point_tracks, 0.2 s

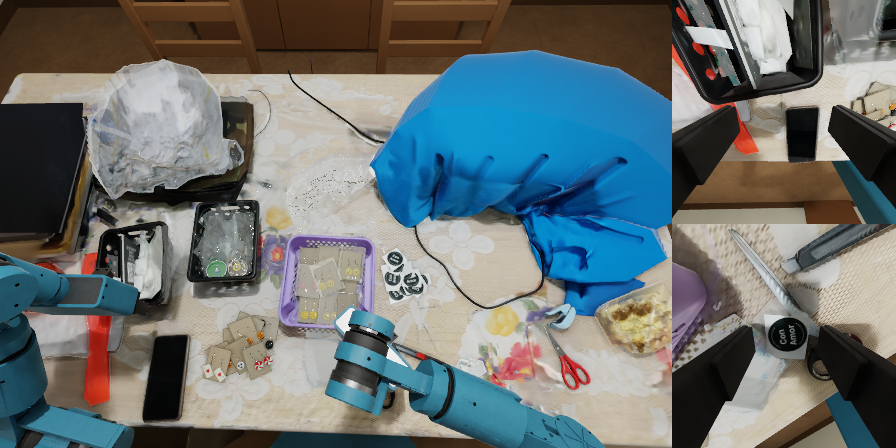R 71 268 684, 9 48 87, 66 63 -41, 51. L -396 155 627, 3 39 92, 100 0 -4, 72. Camera 766, -3 -40 -92
0: (371.3, 348.4, 0.579)
1: (359.1, 344.3, 0.698)
2: (384.0, 372.1, 0.669)
10: (71.9, 295.1, 0.517)
11: (144.9, 308.7, 0.626)
12: (95.9, 308.0, 0.629)

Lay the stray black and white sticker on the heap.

0: (372.1, 347.7, 0.587)
1: (360.6, 343.5, 0.707)
2: (385.2, 371.3, 0.677)
10: (71.9, 295.0, 0.517)
11: (144.8, 308.7, 0.626)
12: (95.9, 308.0, 0.629)
